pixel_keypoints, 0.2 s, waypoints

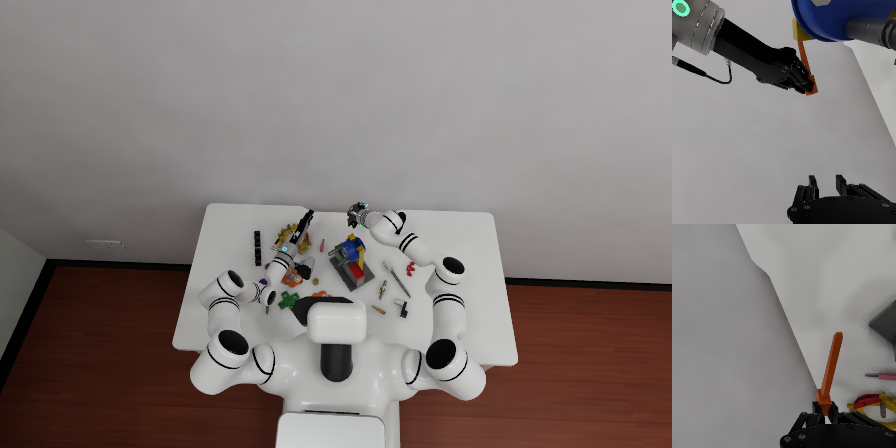R 53 -36 1392, -27 -12 95, -40 92 0, 11. L -90 -29 1381, 41 -75 52, -14 51 85, 27. Camera 1373, -2 -50 -87

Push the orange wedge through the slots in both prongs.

R521488498511480498508487497 L458527500474494503475481497
